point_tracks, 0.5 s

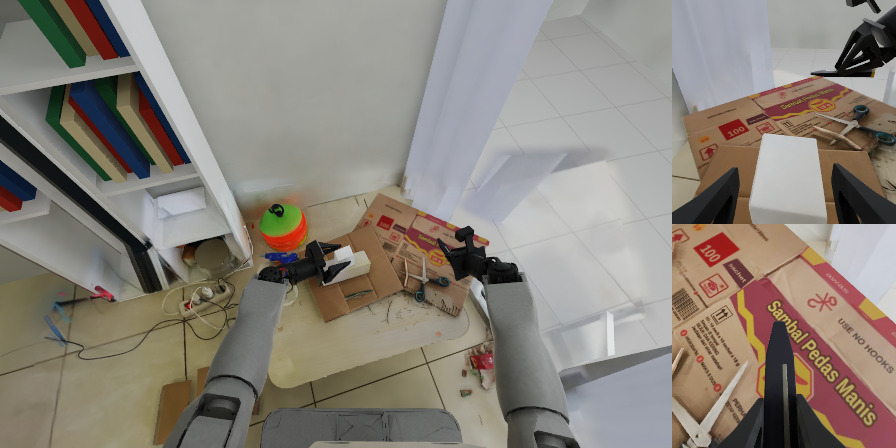R 341 89 986, -29 -21 94, 92 -34 20, 20. L 17 88 934, 89 -29 34, 43 78 -45, 56. Base. Camera 990, 0 -51 -86
0: (478.5, 267.5, 0.874)
1: (445.0, 256.5, 0.982)
2: (456.3, 251.7, 0.990)
10: (302.4, 269.8, 0.893)
11: (348.0, 266.6, 0.917)
12: (336.3, 244.4, 0.951)
base: (0.000, 0.000, 0.000)

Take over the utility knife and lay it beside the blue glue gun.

0: (455.1, 283.1, 0.849)
1: (417.2, 278.4, 0.945)
2: (422.4, 271.9, 0.955)
10: (278.7, 274.3, 0.829)
11: (328.0, 277.2, 0.856)
12: (318.5, 251.8, 0.893)
